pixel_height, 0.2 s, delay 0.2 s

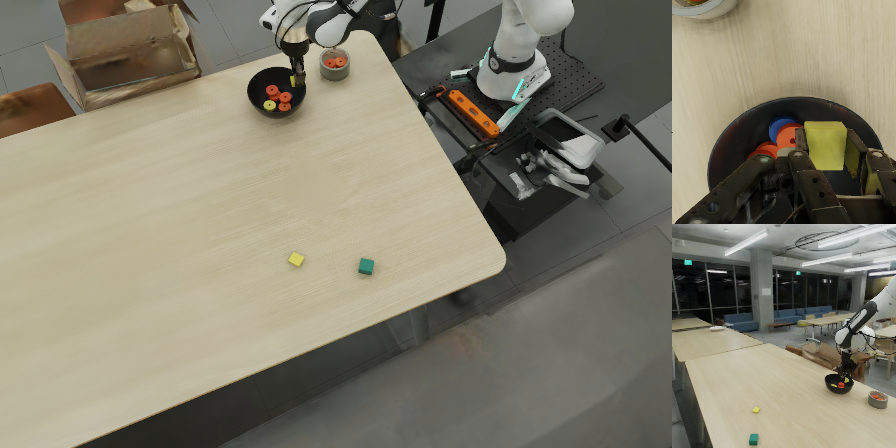R -104 1192 1063, -1 100 -2, 23 -2 -97, 27. Camera 1303, 0 89 45, 100 0 0

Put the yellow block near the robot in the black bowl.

R289079099502499498473
